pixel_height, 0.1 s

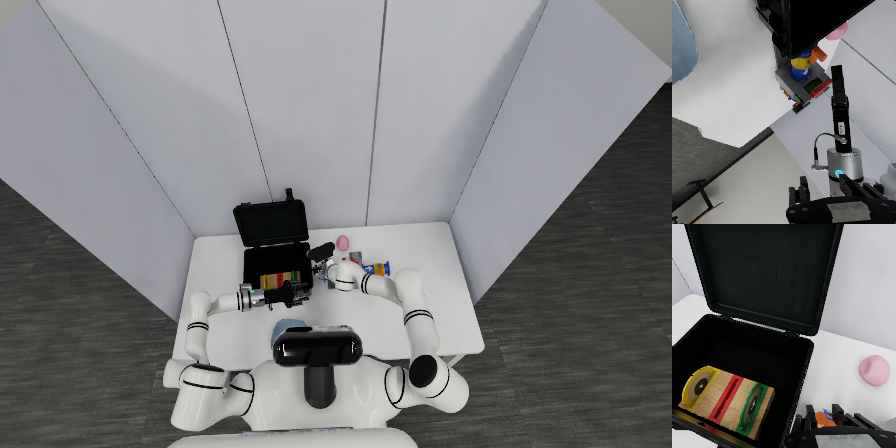R -82 1215 624, -29 79 54, 88 1 47, 26. L -129 1106 469, 94 25 24, -6 -58 81, 43. Camera 1376, -1 83 56, 100 2 0

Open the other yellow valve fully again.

R320264171500500500499 L304292270500500500501
